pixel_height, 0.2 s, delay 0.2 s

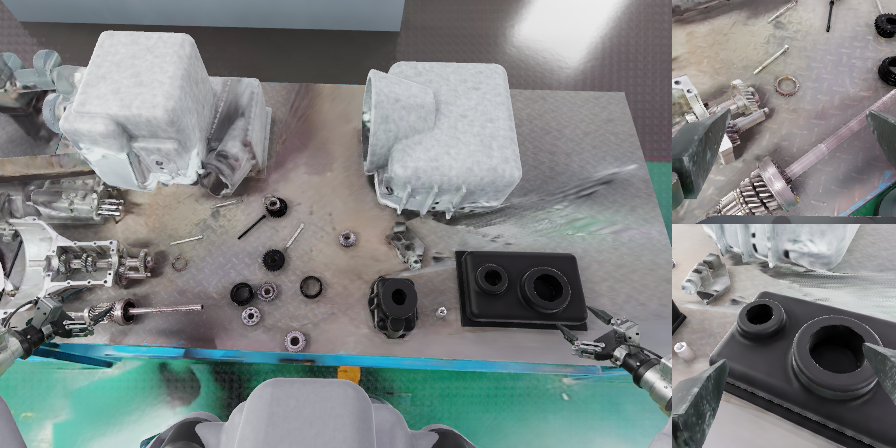R 556 994 205, -36 57 74, 89 -2 45, 88. L -589 1005 253, 44 59 68, 83 2 -55, 88. Camera 1231, 0 91 41, 100 1 0

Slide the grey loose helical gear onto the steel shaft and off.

R546305247508469471500 L098298228500500500500
